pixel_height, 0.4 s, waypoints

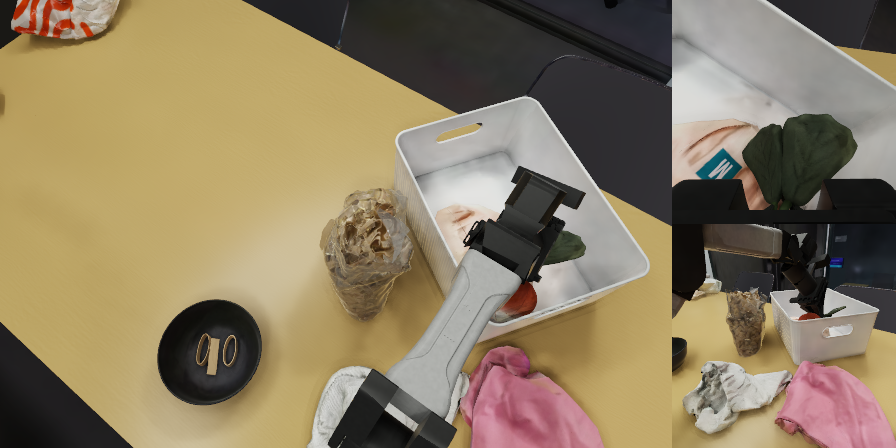R 297 729 294, 58 73 35, 73 -27 -64, 14. Camera 863, -1 89 45, 100 1 0

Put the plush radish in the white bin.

R525265134500499500541
